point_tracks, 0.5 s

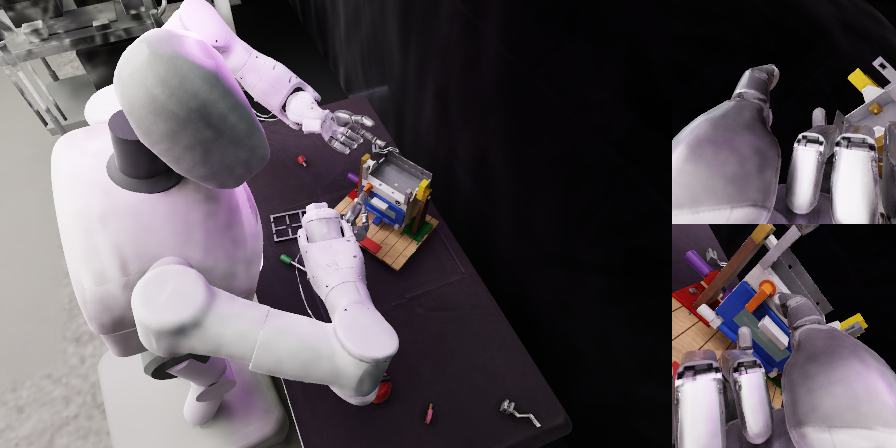R 65 -56 1130, 22 -78 58, -1 -60 -80, 39, tips -54 -69 197, -50 -117 197, -27 -77 96, -7 -80 91, 11 -88 81. L 95 -220 1106, 57 32 -76, 47 63 62, 56, tips -55 63 196, -55 131 197, -27 77 97, -6 80 92, 12 87 83. Camera 1063, -1 -56 -83
0: (352.0, 239.9, 1.060)
1: (361.1, 209.4, 1.154)
2: (361.8, 194.5, 1.107)
3: (-0.054, -0.069, 0.197)
4: (-0.050, -0.117, 0.197)
5: (-0.027, -0.077, 0.096)
6: (-0.007, -0.080, 0.091)
7: (0.011, -0.088, 0.081)
10: (345.7, 128.2, 1.197)
11: (380.2, 147.1, 1.130)
12: (367.5, 123.9, 1.082)
13: (-0.055, 0.063, 0.196)
14: (-0.055, 0.131, 0.197)
15: (-0.027, 0.077, 0.097)
16: (-0.006, 0.080, 0.092)
17: (0.012, 0.087, 0.083)

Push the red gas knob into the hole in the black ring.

0: (352.0, 239.9, 1.060)
1: (361.0, 209.8, 1.155)
2: (361.8, 194.1, 1.105)
3: (-0.054, -0.070, 0.197)
5: (-0.027, -0.077, 0.097)
10: (328.6, 145.9, 1.246)
11: (367.1, 140.3, 1.176)
12: (352.0, 120.6, 1.149)
13: (-0.053, 0.067, 0.196)
14: (-0.053, 0.126, 0.197)
